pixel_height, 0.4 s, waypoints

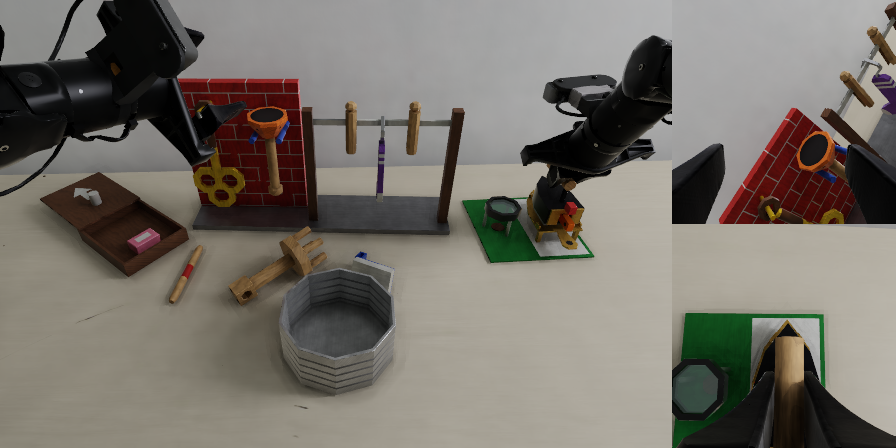R 316 361 554, -2 87 50, 100 0 5, 16. L -134 174 472, 51 21 83, 50 71 -49, 77. Camera 452, -1 62 78, 100 2 0

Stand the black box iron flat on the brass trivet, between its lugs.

R560181084500500500484 L212076279500500500501
